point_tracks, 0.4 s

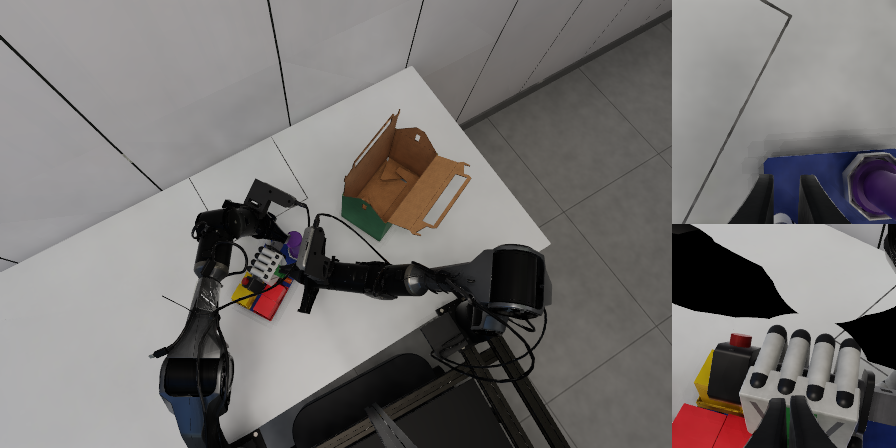R -111 101 882, -88 -3 48, 20 -93 31, 0. L -155 -11 950, 24 -5 97, 85 49 -18, 10. Camera 1038, 0 -31 -95
0: (333.0, 275.7, 0.824)
1: (283.4, 275.1, 0.879)
2: (285.7, 266.1, 0.885)
10: (245.9, 221.9, 0.834)
11: (274.6, 222.6, 0.947)
12: (264.0, 216.4, 0.953)

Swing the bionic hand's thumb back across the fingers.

0: (333.0, 275.7, 0.825)
1: (283.5, 275.1, 0.879)
2: (285.7, 266.2, 0.885)
10: (237.1, 234.9, 0.824)
11: (268.6, 230.6, 0.936)
12: (258.1, 224.3, 0.942)
